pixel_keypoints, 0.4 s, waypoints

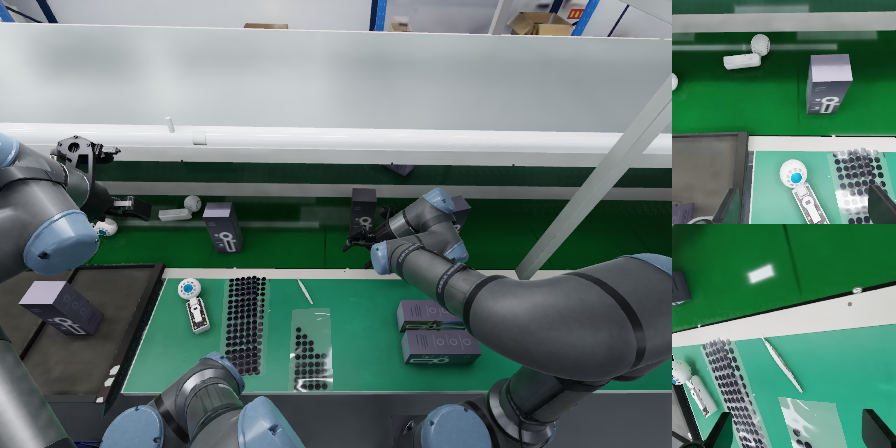R 54 104 953, -68 52 52, 72 61 33, 88. L -446 -15 678, -6 22 97, 100 0 6, 87. Camera 932, 2 -67 -75

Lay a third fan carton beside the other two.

R511522496468545459492561501
